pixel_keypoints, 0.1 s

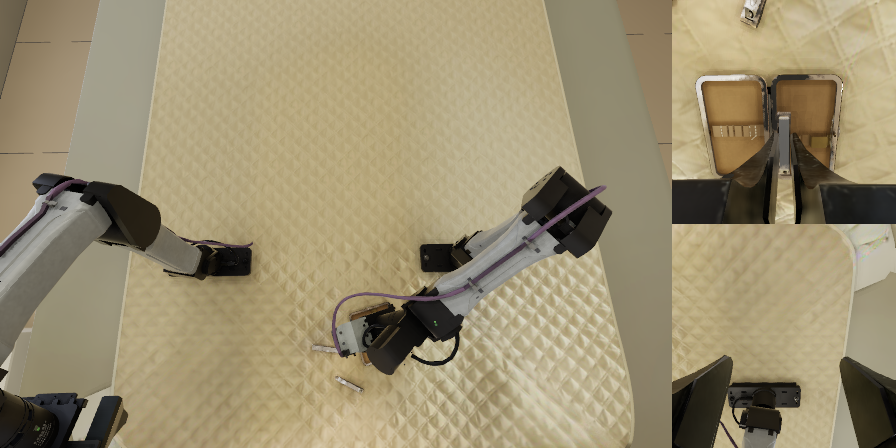R -351 281 475, -1 69 73, -100 2 -3, 87. L 88 241 774, -47 37 80, -28 -92 25, 9. Camera 852, 0 -26 -97

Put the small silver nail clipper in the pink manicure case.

R198757500 L572643509538648508541660512
